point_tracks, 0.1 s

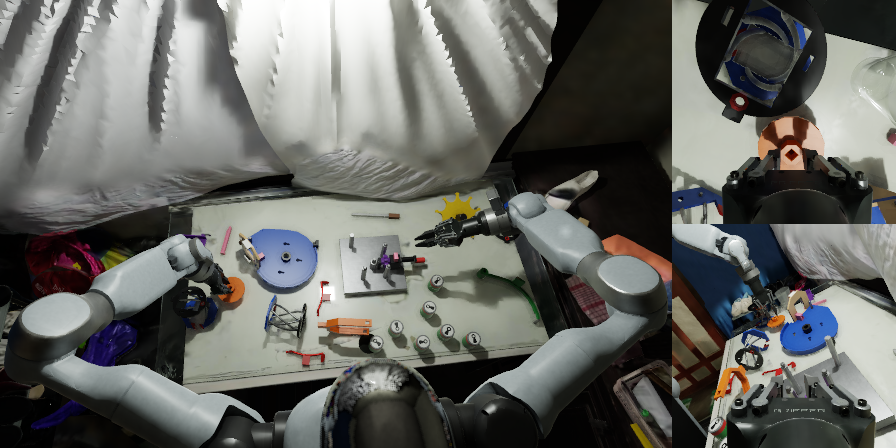R 234 50 1127, -91 28 32, 9 -61 79, 25. L -332 199 1230, 16 41 90, -34 -83 44, 26. Camera 1230, 0 -46 -89
0: (461.0, 229.9, 1.089)
1: (419.1, 246.6, 1.109)
2: (417.9, 236.5, 1.145)
10: (211.8, 277.1, 1.122)
11: (227.2, 281.6, 1.240)
12: (230.5, 295.0, 1.220)

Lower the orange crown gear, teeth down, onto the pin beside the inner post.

0: (461.0, 230.0, 1.089)
1: (419.1, 246.7, 1.110)
2: (417.9, 236.6, 1.145)
10: (215.9, 272.2, 1.092)
11: (232.5, 280.4, 1.205)
12: (233.7, 286.5, 1.196)
